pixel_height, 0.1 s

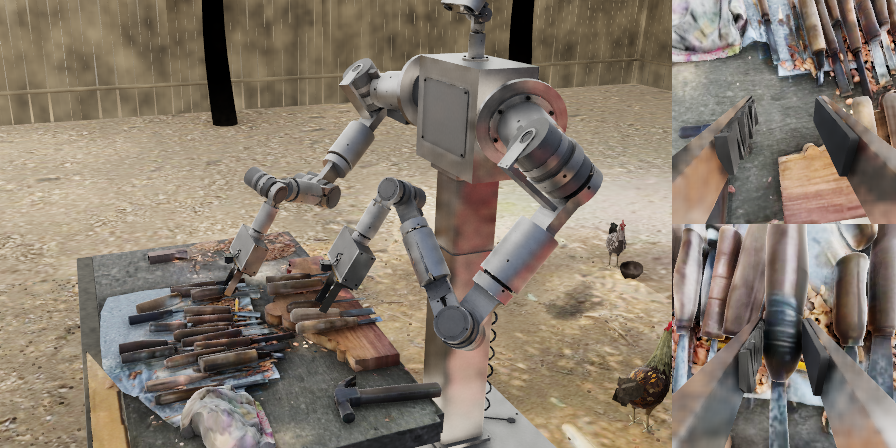R -296 838 1780, -47 87 -16, -32 0 95, 25. L -30 723 1462, -50 86 -10, -18 0 98, 41. Camera 908, 0 34 94, 100 0 0

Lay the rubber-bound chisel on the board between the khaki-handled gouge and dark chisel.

R241279097500500500475 L323302185500500500499
